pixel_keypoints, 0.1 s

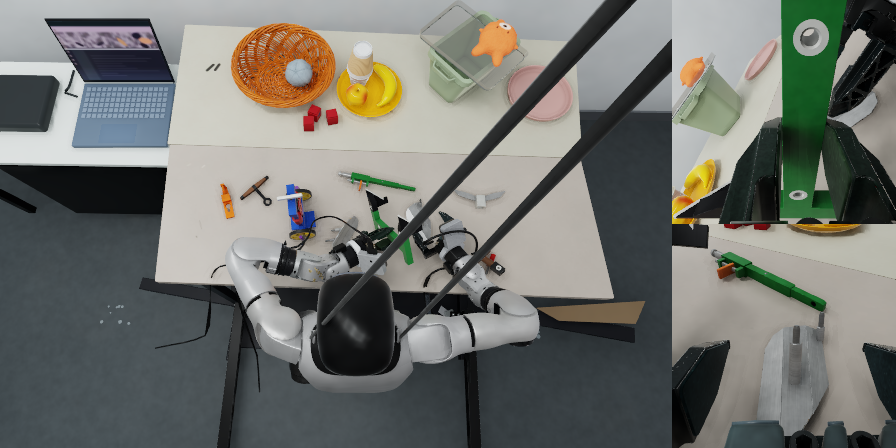R 230 -4 1050, -46 -70 55, 88 -44 18, 81. L 128 25 977, 85 -43 29, 25 83 50, 20. Camera 1046, 1 -31 -95

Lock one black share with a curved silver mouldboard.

R620550503581505507601490499 L511551500555521495554510505
